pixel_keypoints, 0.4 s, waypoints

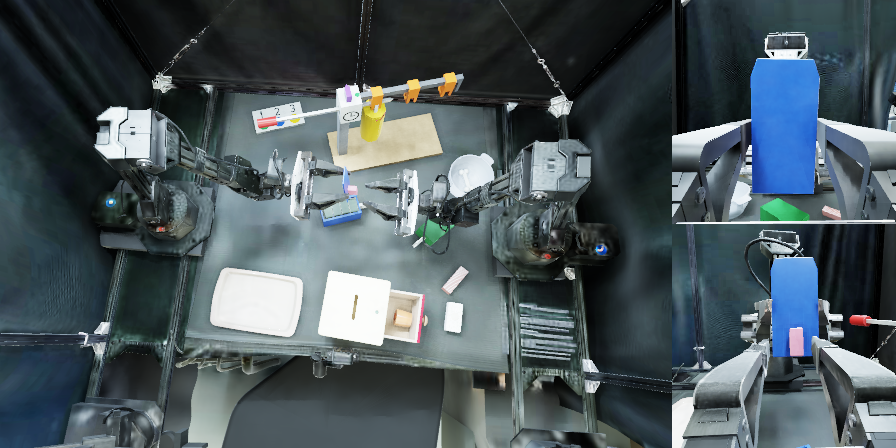R 71 -64 877, -90 -19 -40, 9 -96 26, 33. L 19 -84 848, 92 -1 -38, -11 95 -28, 43. Camera 1054, 0 -27 -96

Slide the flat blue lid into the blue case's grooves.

R569469500523471499525433502 L459444495508446500509433485
